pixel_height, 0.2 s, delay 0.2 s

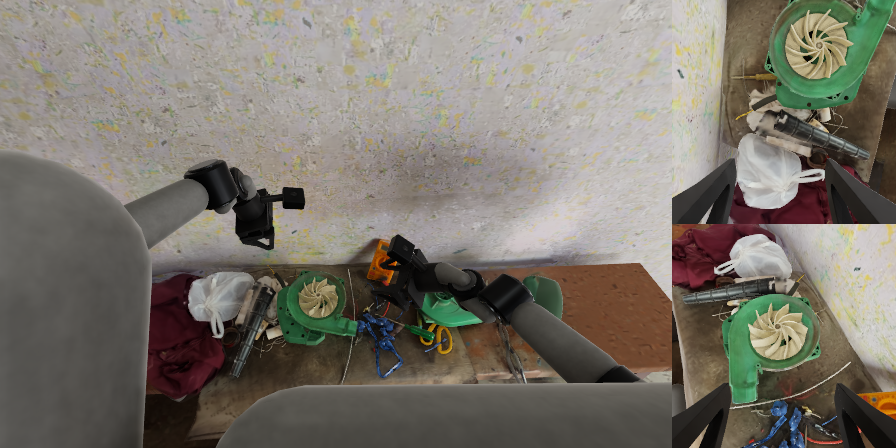R 92 594 401, -77 54 34, 35 -8 93, 66. L -151 543 481, 21 97 11, 16 8 -98, 56. Base. Camera 869, 0 73 69, 100 1 0

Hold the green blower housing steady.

R373282278500490502498 L270234333496511502499
